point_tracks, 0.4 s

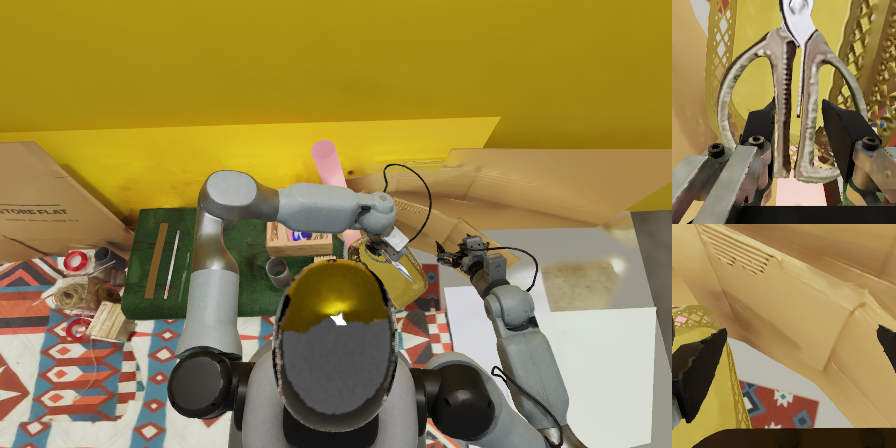R 334 41 1164, -20 -50 85, 97 -22 10, 92. L 144 83 1232, 16 36 92, -73 67 -13, 29. Camera 1232, 2 -38 -92
0: (471.6, 262.0, 1.062)
1: (433.2, 242.4, 1.158)
2: (469.7, 233.9, 1.169)
10: (380.9, 238.2, 1.122)
11: (377.4, 256.4, 1.229)
12: (388.9, 245.6, 1.235)

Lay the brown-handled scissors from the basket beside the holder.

10: (365.7, 231.9, 1.032)
11: (370.5, 249.4, 1.139)
12: (374.1, 243.5, 1.143)
